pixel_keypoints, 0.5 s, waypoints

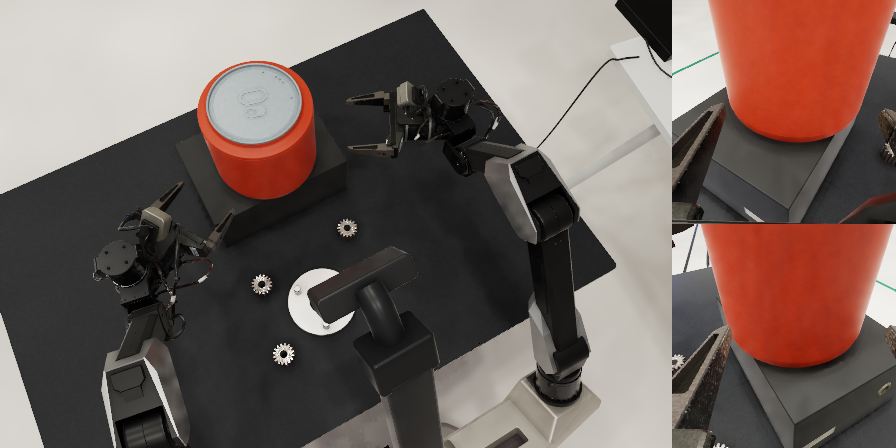R 34 -182 1030, -100 0 4, 2 -92 38, 97. L -233 -40 975, 49 -79 36, 87 46 -19, 97. Camera 1140, 0 -38 -93

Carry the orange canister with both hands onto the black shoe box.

R583352498518394498518312497 L327550497396489497340444497
